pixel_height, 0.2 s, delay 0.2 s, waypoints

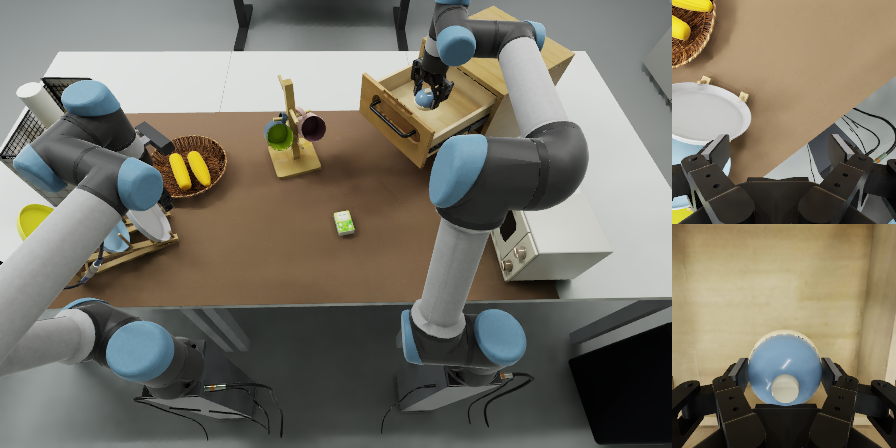R 273 718 872, 0 100 0, 59 0 -81, 62. L -414 713 505, 0 100 0, 78 0 -63, 85. Camera 1022, 1 85 52, 100 -1 0

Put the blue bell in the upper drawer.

R423108268500500500460 L157198309
